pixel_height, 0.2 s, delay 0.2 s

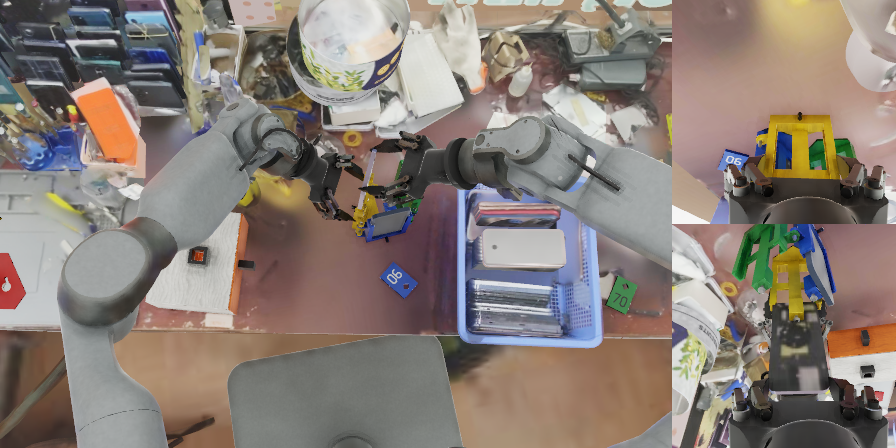R 53 974 336, -68 70 21, -28 1 -96, 67. L 42 1158 340, 60 78 -17, 27 0 96, 79. Camera 1228, 0 97 25, 100 0 0

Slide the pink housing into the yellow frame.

R369171246500500500490 L359200069500500500459
